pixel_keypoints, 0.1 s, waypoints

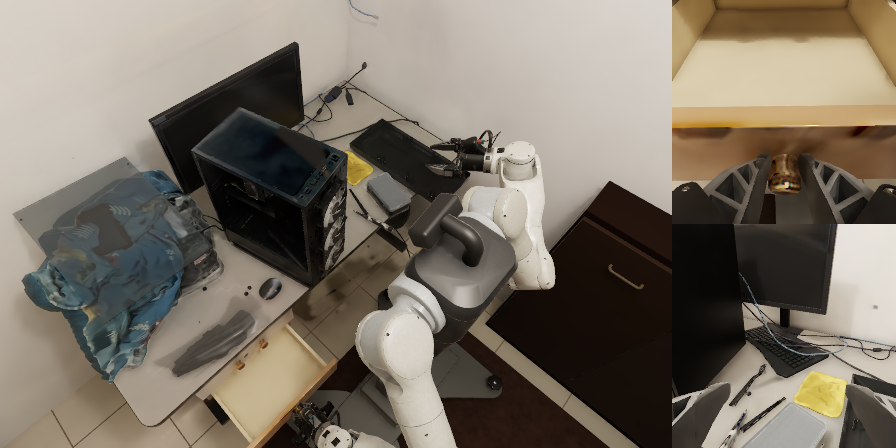R 298 -205 1264, -93 -12 35, 30 -79 53, 82. L -114 570 1243, -54 -9 84, 71 -58 39, 20. Camera 1194, 1 -56 -83

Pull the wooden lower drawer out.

L486814498470779498463790502
